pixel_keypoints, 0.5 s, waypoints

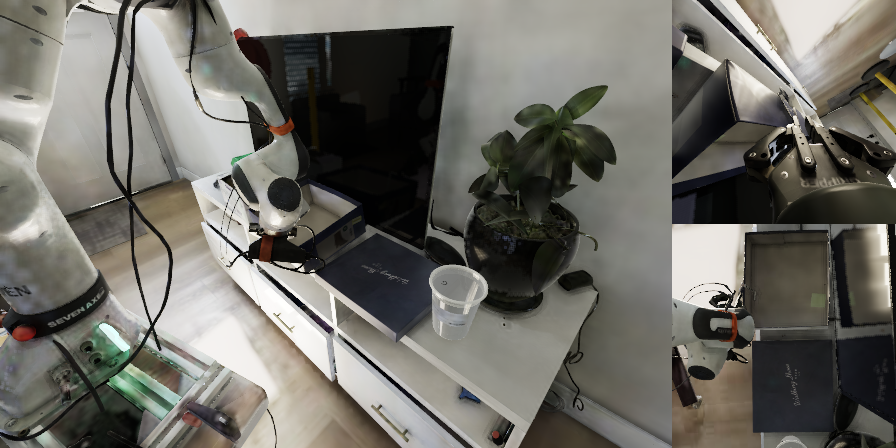R -196 40 932, -28 29 91, -96 -12 -26, 18. Camera 633, -8 -84 -54

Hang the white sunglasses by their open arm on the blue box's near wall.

R435478410445502428415497413
